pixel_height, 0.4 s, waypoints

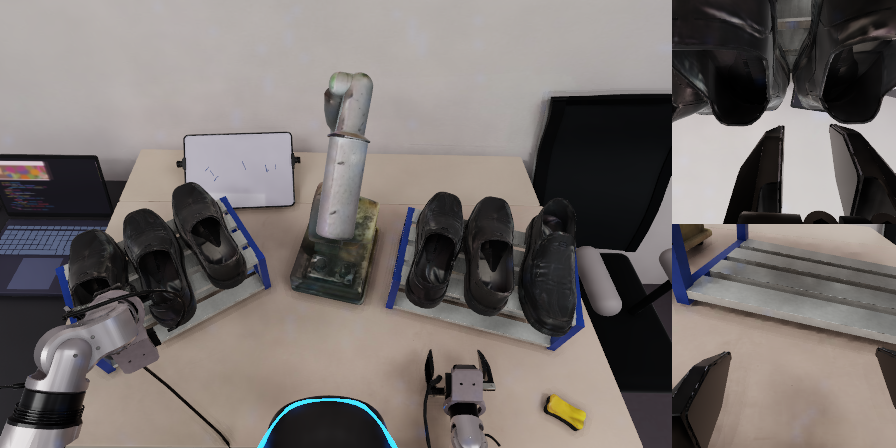R 252 782 279, 9 22 97, 99 -15 -6, 86. L -332 585 301, -40 66 63, -86 -3 -51, 26. Camera 837, 2 79 61, 100 -2 0

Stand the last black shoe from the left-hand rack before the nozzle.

R455355056 L080323245497495501500
